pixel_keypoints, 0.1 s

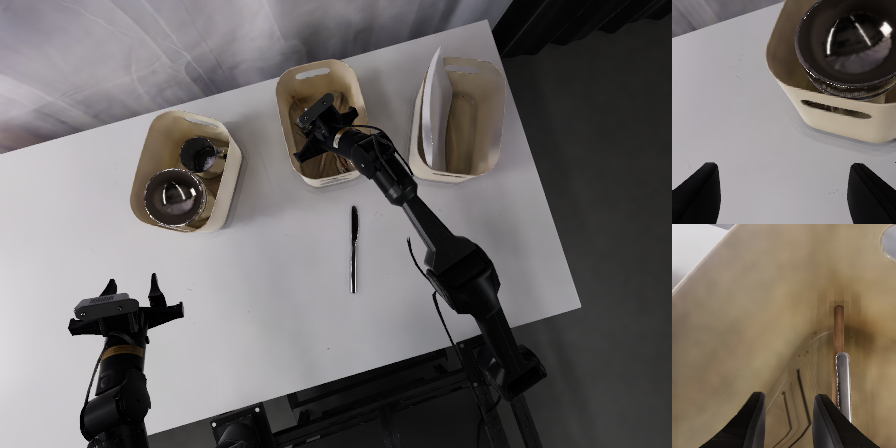R -59 -214 836, -57 -40 72, 72 -67 20, 22. L -354 107 661, -28 -64 71, 95 -10 28, 60. Camera 918, 0 -7 -100

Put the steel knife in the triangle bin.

R507392422468383437485363440 L291680500326586501272596499
